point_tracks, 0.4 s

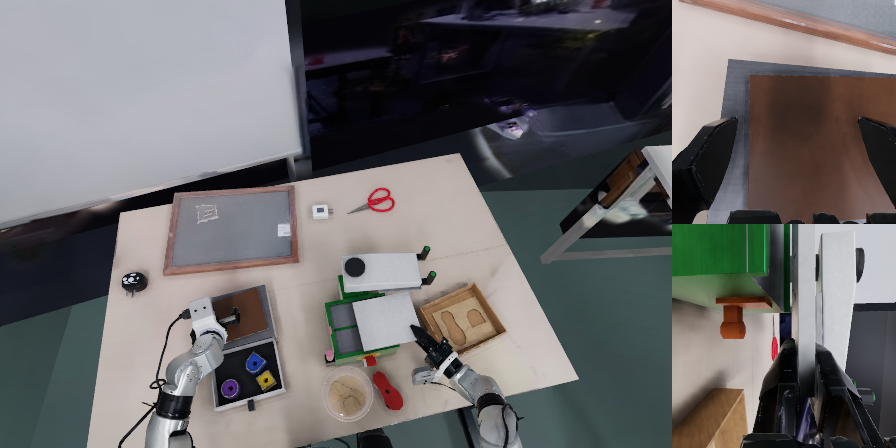R 190 258 968, -65 -62 44, -1 -57 -82, 8. L -286 224 976, -11 -27 96, 95 -32 2, 81. Camera 1067, 1 -50 -87
0: (452.7, 368.4, 0.915)
1: (413.4, 332.1, 0.979)
2: (415.1, 328.0, 0.957)
10: (210.3, 342.4, 0.862)
11: (239.0, 308.7, 0.978)
12: (199.8, 322.1, 0.975)

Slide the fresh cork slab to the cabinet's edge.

0: (446.7, 365.9, 0.927)
1: (408.6, 329.6, 0.989)
2: (409.6, 326.7, 0.973)
10: (218.9, 341.5, 0.880)
11: (246.1, 308.5, 0.996)
12: (207.3, 321.6, 0.993)
